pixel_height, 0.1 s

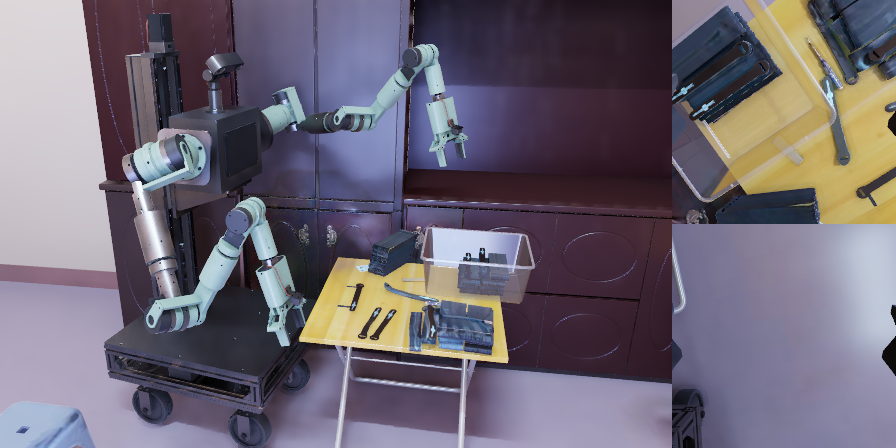R -102 755 1267, 27 96 -9, -36 1 -93, 75. L 358 443 1759, 25 96 -14, -72 9 -69, 75. Camera 905, 0 34 94, 100 0 0

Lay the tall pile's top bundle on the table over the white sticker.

R294336150500500500500 L449171440500504508500
